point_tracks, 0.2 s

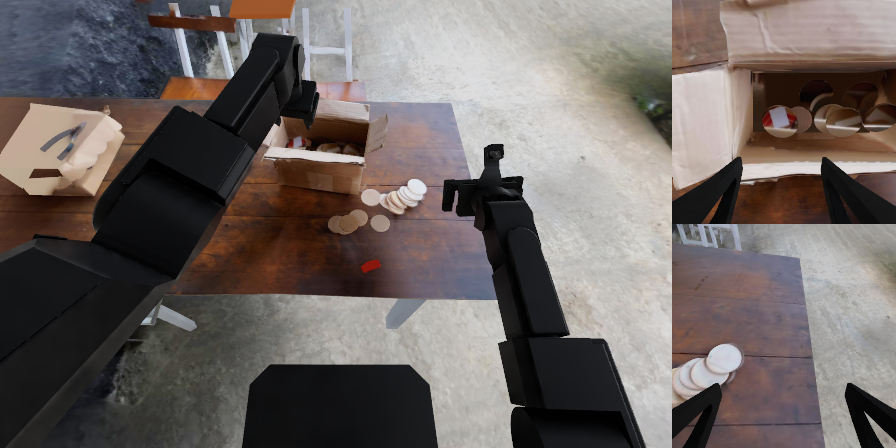R 293 -85 645, 9 -45 89, 99 -3 -12, 99. L -90 -217 638, 1 31 95, 99 15 -6, 62. Base. Camera 641, 1 -49 -87
0: (492.7, 206.7, 0.538)
1: (443.4, 185.9, 0.652)
2: (501.2, 183.2, 0.638)
10: (283.7, 79.4, 0.524)
11: (312.7, 125.0, 0.635)
12: (275.0, 119.9, 0.640)
base: (0.000, 0.000, 0.000)

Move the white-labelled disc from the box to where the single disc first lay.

0: (492.6, 206.8, 0.538)
1: (443.3, 186.0, 0.652)
2: (501.1, 183.3, 0.638)
10: (283.3, 75.3, 0.537)
11: (311.1, 122.7, 0.648)
12: (273.3, 117.8, 0.652)
